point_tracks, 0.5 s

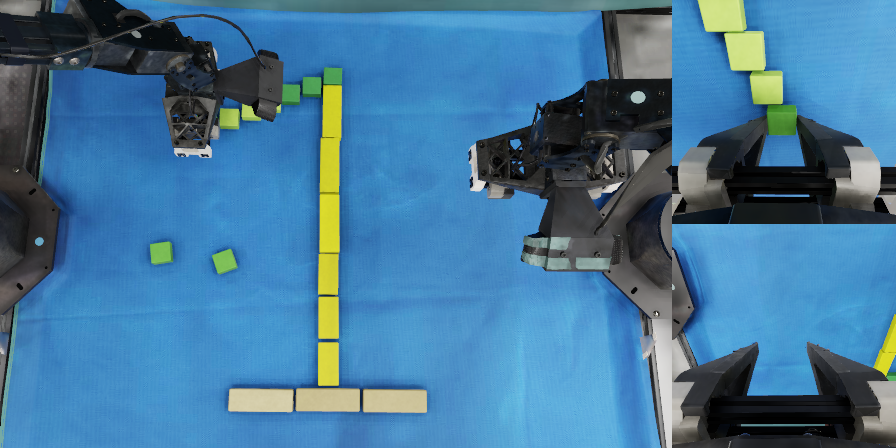R 215 -44 670, -1 23 97, -100 -1 -1, 47. L -189 -147 832, -3 23 97, -1 97 -23, 26. Camera 801, 2 -23 -97
0: (560.9, 150.0, 0.553)
1: (549.5, 186.8, 0.670)
2: (492.0, 186.2, 0.669)
10: (187.0, 84.1, 0.715)
11: (204.6, 137.7, 0.827)
12: (206.6, 108.0, 0.837)

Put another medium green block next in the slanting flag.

0: (560.8, 150.1, 0.553)
1: (549.7, 186.9, 0.670)
2: (491.6, 186.3, 0.669)
10: (188.2, 87.0, 0.720)
11: (204.8, 146.8, 0.829)
12: (207.6, 103.5, 0.844)
